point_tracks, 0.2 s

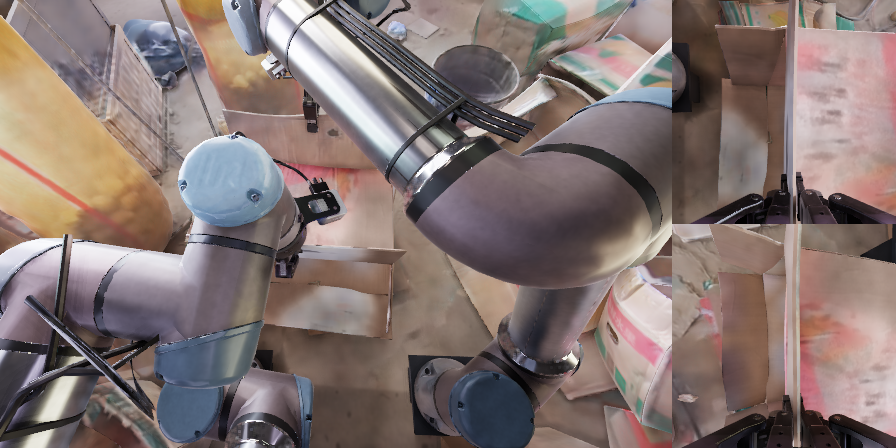R -55 -225 630, -9 67 73, -7 73 -68, 4. L -75 42 517, 4 26 97, 6 -97 25, 6. Camera 945, -1 -42 -91
0: (313.7, 69.4, 0.542)
1: (312.9, 123.6, 0.638)
2: (311.6, 128.8, 0.621)
10: (281.8, 231.8, 0.401)
11: (297.1, 239.6, 0.520)
12: (295.7, 253.0, 0.513)

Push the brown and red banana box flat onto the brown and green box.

0: (303.4, 70.3, 0.545)
1: (304.1, 124.7, 0.639)
2: (302.8, 129.0, 0.625)
10: (269.0, 232.4, 0.403)
11: (287.0, 241.7, 0.521)
12: (285.8, 252.2, 0.516)
